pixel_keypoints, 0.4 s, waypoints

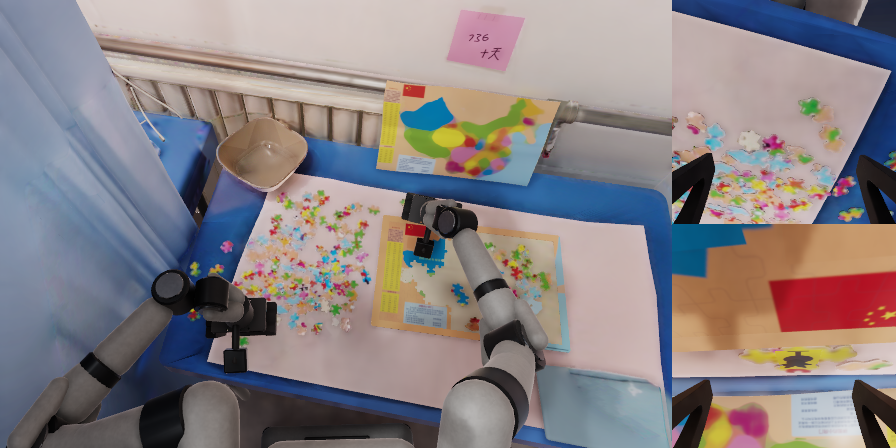R 240 -37 1245, 15 -11 98, -97 -22 12, 88. L -184 218 1014, 2 50 87, -100 5 -1, 89. Camera 1101, 0 -49 -87

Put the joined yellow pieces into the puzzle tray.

R592490518612490516568477516
